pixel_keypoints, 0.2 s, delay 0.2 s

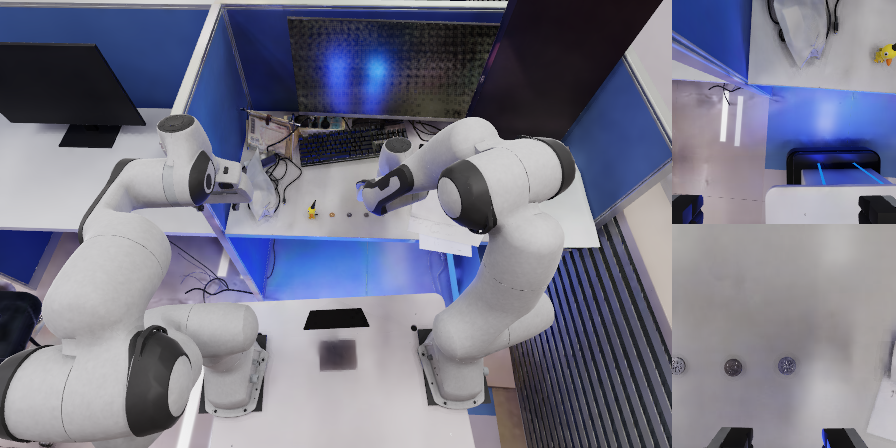R 166 -71 1194, 1 49 87, 100 -2 0, 33. L -305 -45 932, 1 53 85, 100 -2 1, 77. Camera 1115, -1 -49 -87

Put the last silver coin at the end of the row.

done
